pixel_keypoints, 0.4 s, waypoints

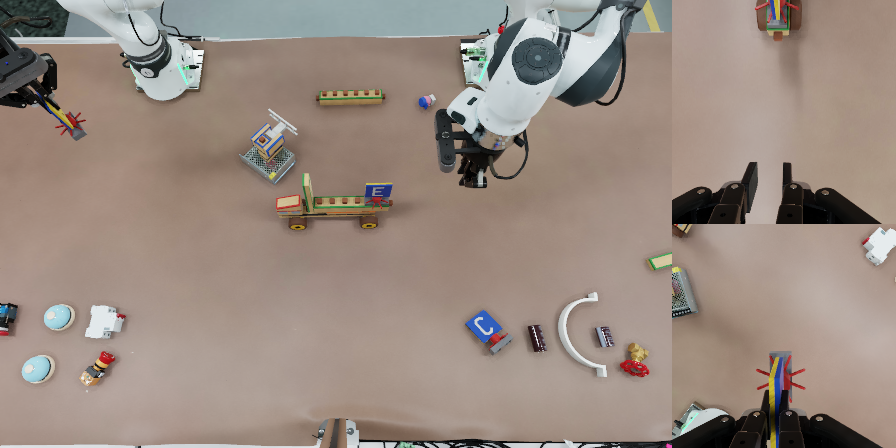R -546 -227 762, 2 33 94, -78 60 -20, 9. L 286 -106 890, 1 35 94, -1 -94 35, 24. Camera 1038, -2 -35 -94

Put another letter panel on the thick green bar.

R267268489306329490299340490 L645386500626418499629440501
